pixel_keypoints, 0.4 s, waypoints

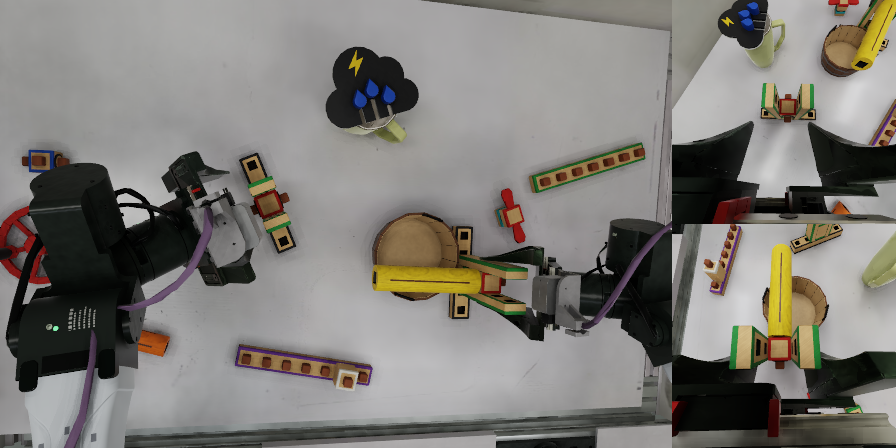R 229 88 650, -94 -4 35, 3 -100 -4, 63. L -122 -19 538, 69 -40 60, 38 91 16, 85. Camera 702, 16 5 -98

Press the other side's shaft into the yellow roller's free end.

R739598509649622510651553512 L322540539427541531393424539
